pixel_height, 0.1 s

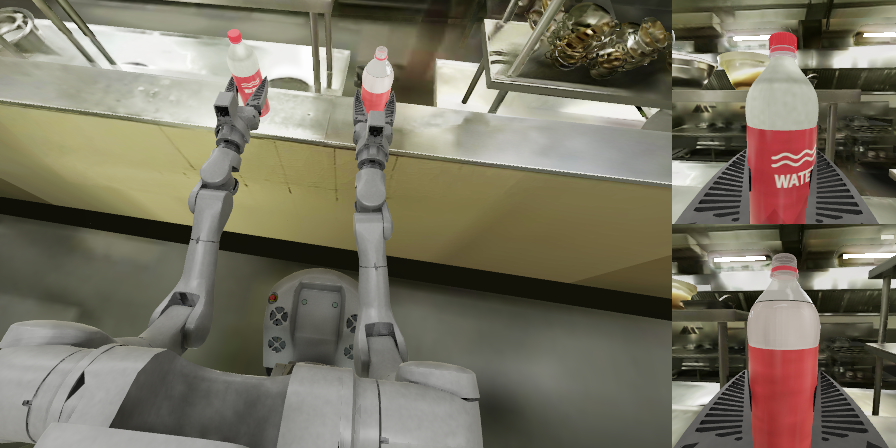R 107 612 648, 9 2 100, 100 0 -9, 86. L -248 611 706, 10 2 99, 99 0 -10, 81. Base. Camera 747, 0 92 39, 100 0 0

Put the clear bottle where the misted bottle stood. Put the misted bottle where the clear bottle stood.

R376092149501500500459 L249076151501500500459 B500500500
